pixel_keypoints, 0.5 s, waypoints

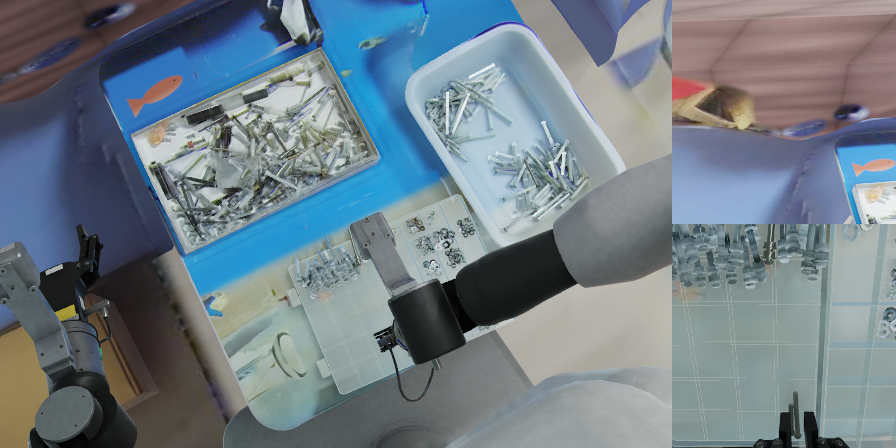R 93 143 1185, 0 18 98, 93 -37 7, 9. L -332 31 1045, -34 -64 69, 91 -40 8, 70. Camera 1228, 0 -18 -98

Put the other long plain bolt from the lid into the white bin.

R572642522557658520573647520
